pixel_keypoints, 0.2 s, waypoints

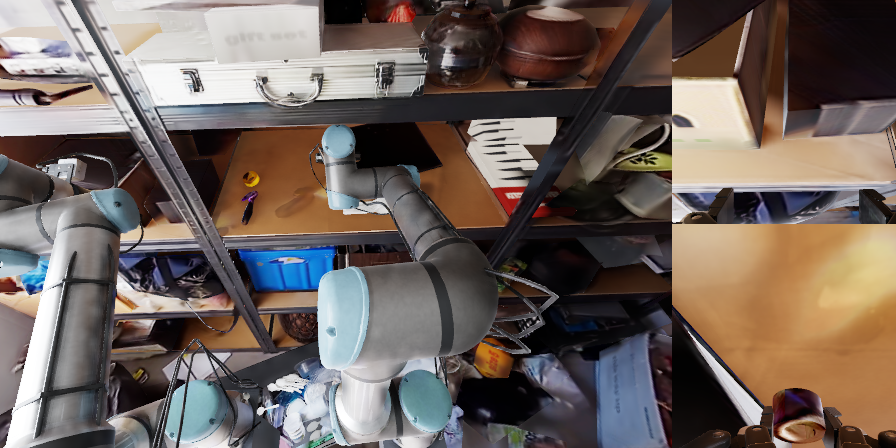R 5 -209 953, -1 -7 100, -100 4 0, 37. L -535 -9 721, 3 23 97, 100 -3 -2, 88. Camera 637, -2 -67 -74

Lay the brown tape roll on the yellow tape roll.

R480391505485402504479402504
